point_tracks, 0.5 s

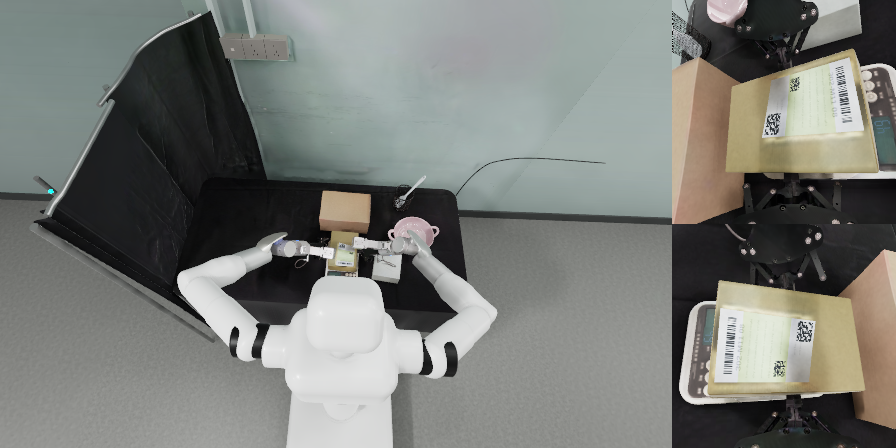R 101 114 1444, -59 13 80, 10 -97 23, 0. L -36 104 1450, 63 7 77, -9 100 -2, 0. Camera 1377, 1 -49 -87
0: (380.2, 249.4, 1.349)
1: (360.1, 253.8, 1.442)
2: (360.4, 249.1, 1.447)
10: (307.4, 248.5, 1.357)
11: (327.2, 251.4, 1.450)
12: (327.6, 246.6, 1.450)

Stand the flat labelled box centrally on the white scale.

0: (382.9, 249.7, 1.346)
1: (362.3, 254.2, 1.439)
2: (362.7, 249.4, 1.443)
10: (304.8, 248.1, 1.356)
11: (325.0, 251.1, 1.447)
12: (325.4, 246.3, 1.448)
